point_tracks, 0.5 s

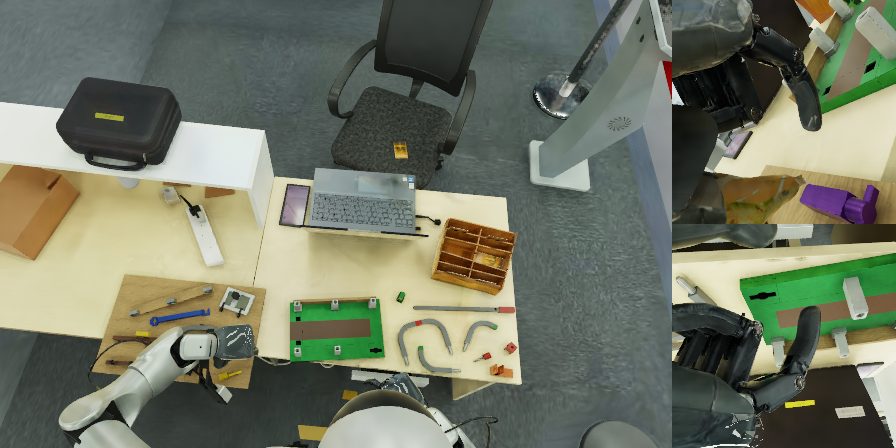R 89 434 1147, -64 11 76, -35 -92 -16, 42, tips 26 104 129, 18 152 137, 2 107 74, -19 110 78, -39 109 74. L -248 344 1229, -4 13 99, -98 18 -6, 34, tips 55 -110 116, 59 -151 129, 28 -105 68, 7 -114 72, -12 -119 68. Camera 1320, 1 -46 -89
0: (406.6, 403.7, 1.056)
1: (375.0, 405.0, 1.152)
2: (366.7, 383.9, 1.142)
3: (0.026, 0.104, 0.129)
4: (0.018, 0.152, 0.137)
5: (0.002, 0.107, 0.074)
6: (-0.019, 0.110, 0.078)
7: (-0.039, 0.109, 0.074)
10: (237.5, 357.6, 1.110)
11: (235.4, 352.2, 1.228)
12: (254.9, 348.3, 1.231)
13: (0.055, -0.110, 0.116)
14: (0.059, -0.151, 0.129)
15: (0.028, -0.105, 0.068)
16: (0.007, -0.114, 0.072)
17: (-0.012, -0.119, 0.068)

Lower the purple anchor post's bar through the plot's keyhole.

0: (406.6, 403.7, 1.056)
1: (374.9, 404.5, 1.152)
2: (366.9, 384.3, 1.142)
4: (0.018, 0.153, 0.137)
10: (237.9, 357.1, 1.124)
11: (235.1, 350.2, 1.241)
12: (253.7, 347.2, 1.245)
